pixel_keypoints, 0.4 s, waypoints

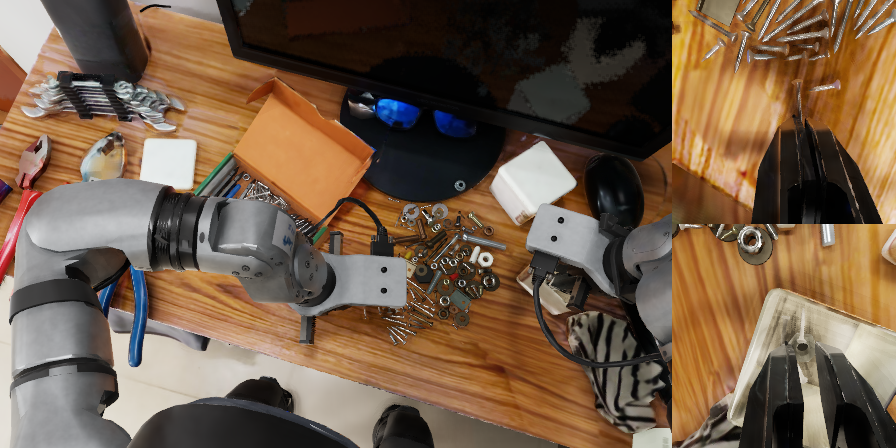R 244 58 644, -24 20 95, 42 -86 28, 12. L 11 84 660, 35 27 90, -3 96 -28, 2. Camera 669, 0 -28 -96

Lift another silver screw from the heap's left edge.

R808548477723588483731555481 L466581487507624491508601489
